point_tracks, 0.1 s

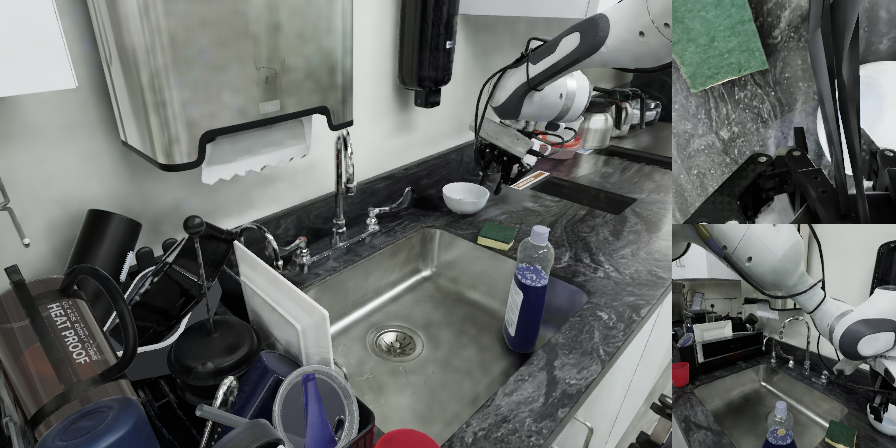R 376 -93 1086, -14 77 63, -65 -55 52, 39. Camera 668, -2 -88 -47
0: (509.7, 142.0, 1.011)
1: (501.1, 191.8, 1.071)
2: (480.8, 179.5, 1.102)

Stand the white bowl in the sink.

0: (508.7, 145.1, 1.022)
1: (500.2, 194.4, 1.081)
2: (480.0, 182.0, 1.113)
